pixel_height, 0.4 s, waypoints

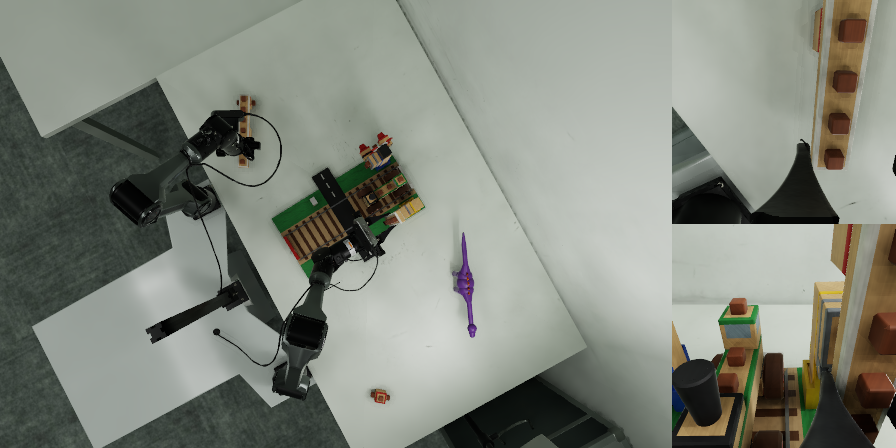R 158 1230 61, 84 17 52, 53 0 -85, 31. L -277 1237 267, 0 100 0, 100 0 -1, 55. Camera 1331, 0 100 4, 100 0 0

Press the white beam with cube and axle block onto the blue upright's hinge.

R383222148510491503469 L241153066489501500501
